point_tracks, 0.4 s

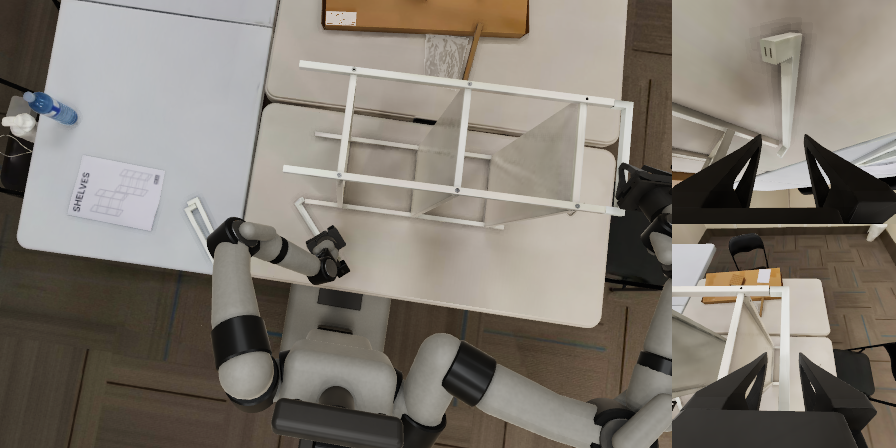R 588 -107 777, 9 -69 72, 99 13 -1, 40. L -44 43 1237, -18 -22 96, -85 53 -4, 52. Camera 1309, 0 -9 -100
0: (665.4, 210.2, 0.690)
1: (619.2, 167.9, 0.777)
2: (649.5, 171.8, 0.776)
10: (328.3, 248.2, 1.122)
11: (312.3, 243.8, 1.236)
12: (331.7, 231.7, 1.239)

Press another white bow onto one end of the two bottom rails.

0: (665.4, 210.1, 0.690)
1: (619.2, 167.9, 0.777)
2: (649.6, 171.7, 0.776)
10: (328.3, 247.9, 1.133)
11: (312.8, 244.0, 1.248)
12: (332.1, 232.0, 1.250)
